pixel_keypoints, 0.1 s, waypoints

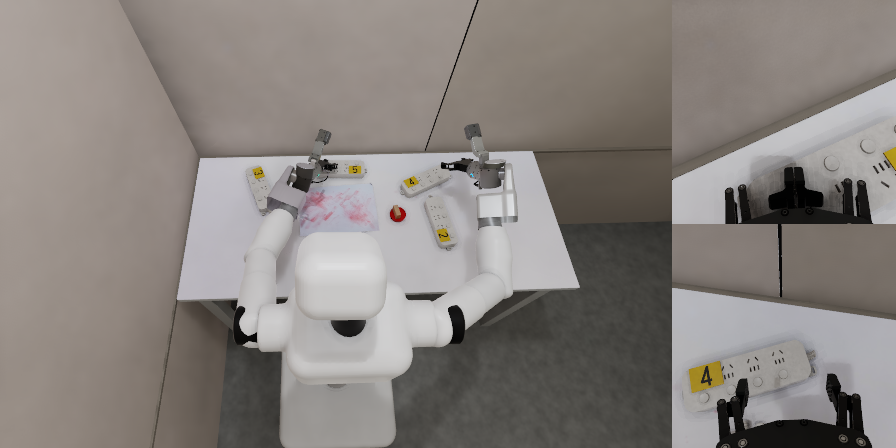R 425 -222 1346, -17 -28 94, 97 -21 12, 72. L -40 -250 1489, 27 -34 90, 93 33 -16, 0. Camera 1250, 1 -46 -89

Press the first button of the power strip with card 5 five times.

R633416500604412499629404500 L481417502492410503488408503
